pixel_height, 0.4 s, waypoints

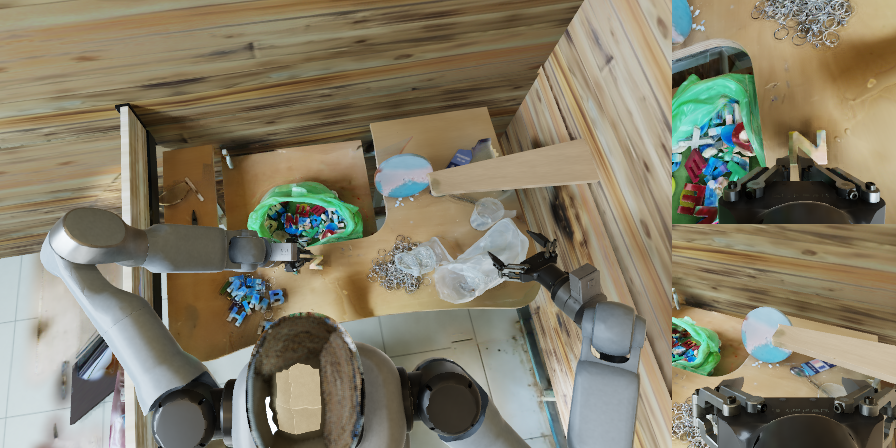R 387 991 329, -36 56 74, 89 -5 46, 103. L -77 1257 371, 47 86 21, -2 24 -97, 10. Camera 1345, 0 94 35, 100 0 0

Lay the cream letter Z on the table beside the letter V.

L311258082497499499490
